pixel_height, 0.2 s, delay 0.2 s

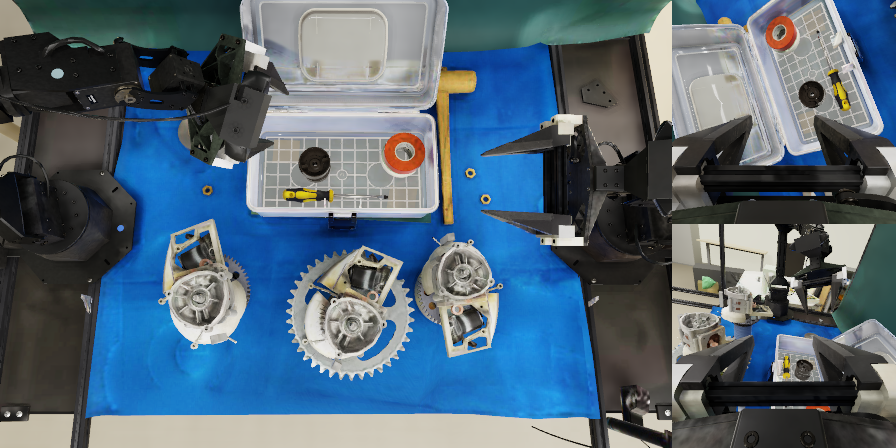R 191 508 157, -100 2 1, 0 -19 98, 63. L -89 560 268, 58 80 16, -33 41 -85, 62. Camera 784, 0 98 21, 100 0 0

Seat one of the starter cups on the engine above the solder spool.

R496183276500500500500 L285125192502520532500
